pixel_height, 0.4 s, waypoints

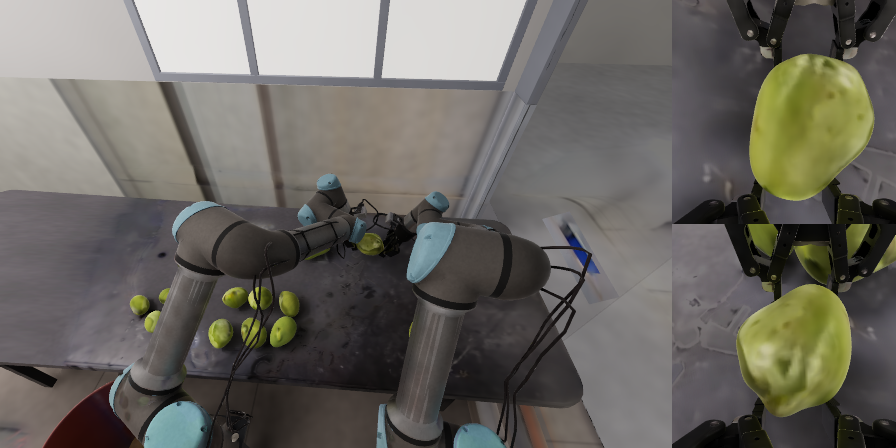R 193 908 754, -46 88 8, 18 1 98, 50. L 85 910 787, 35 93 -7, -18 -1 -98, 50. Camera 949, 1 71 70, 100 -1 0

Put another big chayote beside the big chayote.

R383255046500501500501 L356249045500500500499
